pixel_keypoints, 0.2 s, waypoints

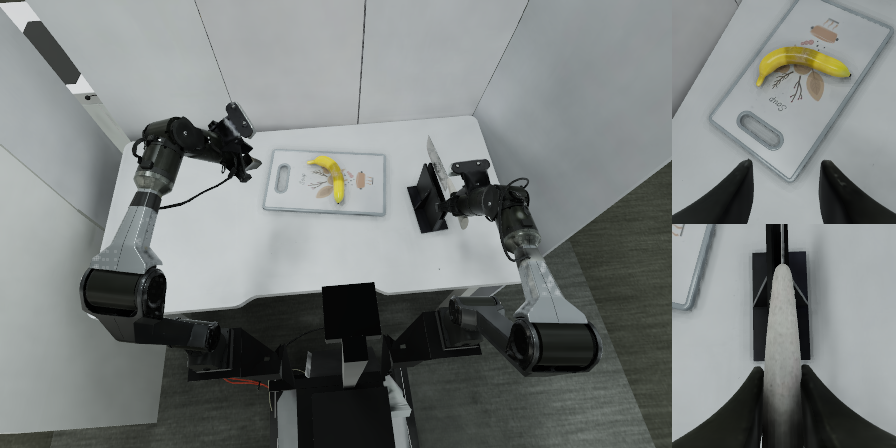R 286 -50 864, -7 -3 100, 99 -15 7, 17. L -187 -148 801, 40 -1 92, 52 82 -22, 36. Camera 942, -2 -45 -89

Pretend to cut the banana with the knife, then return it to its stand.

R641469510613471509621469508 L378386500423417499410384501
